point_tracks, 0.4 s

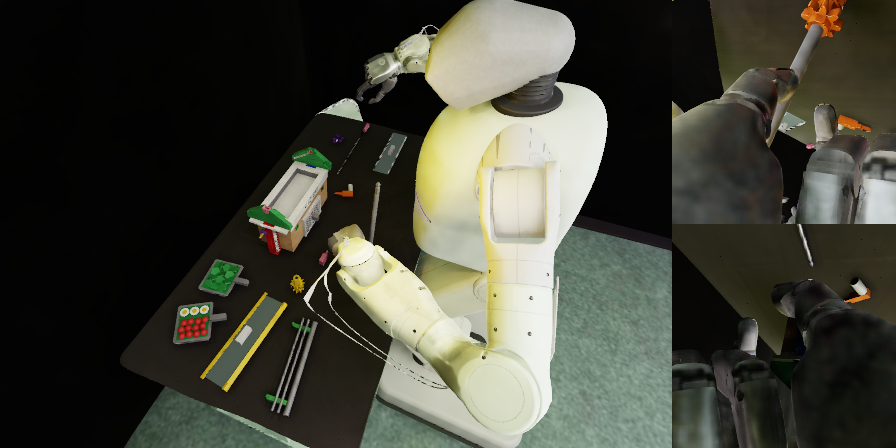R 104 -430 1219, -38 63 68, 92 20 33, 23, tips -31 -81 198, -27 -107 197, -15 -76 100, 4 -80 92, 22 -87 79. L 75 60 935, 36 30 88, -66 -59 47, 25, tips -33 87 194, -32 119 193, -12 79 98, 5 80 91, 24 86 80. Camera 863, 0 -65 -76
0: (381.8, 68.2, 1.138)
1: (360.3, 98.4, 1.212)
2: (371.2, 102.2, 1.226)
3: (-0.031, -0.081, 0.198)
4: (-0.027, -0.107, 0.197)
5: (-0.015, -0.076, 0.100)
6: (0.004, -0.080, 0.092)
7: (0.022, -0.087, 0.079)
10: (349.4, 233.8, 0.829)
11: (358.3, 241.2, 0.945)
12: (370.0, 251.6, 0.924)
13: (-0.033, 0.087, 0.194)
14: (-0.032, 0.119, 0.193)
15: (-0.012, 0.079, 0.098)
16: (0.005, 0.080, 0.091)
17: (0.024, 0.086, 0.080)

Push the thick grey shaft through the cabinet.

0: (381.9, 68.2, 1.138)
1: (360.0, 98.4, 1.212)
2: (371.6, 102.4, 1.227)
4: (-0.026, -0.106, 0.197)
10: (350.7, 235.9, 0.836)
11: (359.1, 242.9, 0.953)
12: (371.1, 253.5, 0.931)
13: (-0.033, 0.088, 0.194)
14: (-0.031, 0.118, 0.193)
